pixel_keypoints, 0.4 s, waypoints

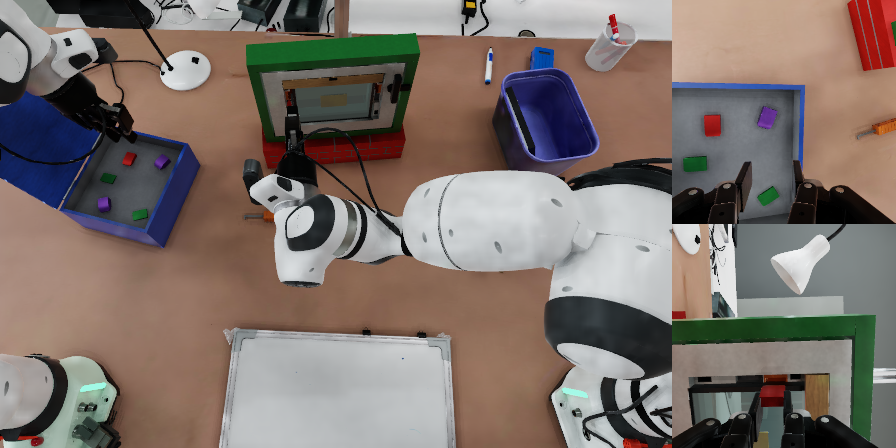R -86 -219 840, -9 -93 37, 1 -37 -93, 22. L -428 -176 839, 23 39 89, 95 12 -29, 38. Camera 927, 1 -38 -93

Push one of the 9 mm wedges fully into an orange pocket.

R461416499459343487458333511 L252325598292381598270372583
